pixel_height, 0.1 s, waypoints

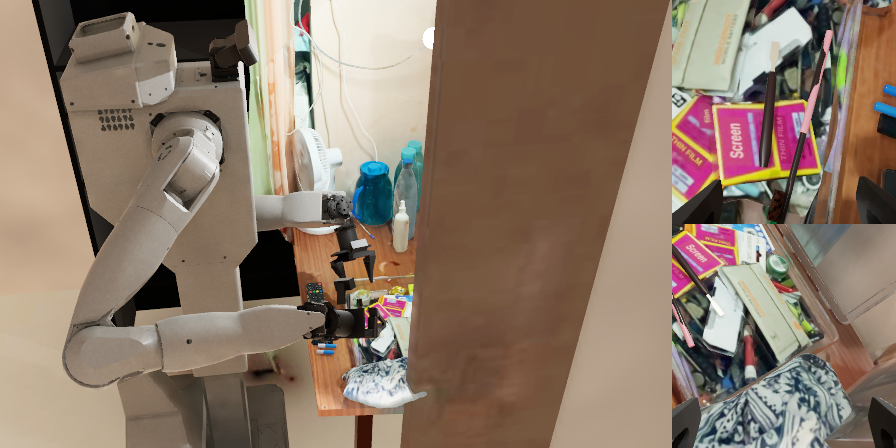R 72 1114 1208, 59 58 56, 81 -43 -41, 88. L 61 1200 1475, 24 72 -65, -95 2 -32, 70. Camera 1330, 0 56 83, 100 0 0

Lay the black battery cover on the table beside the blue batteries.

R367326215501500501501 L362276144497500499501
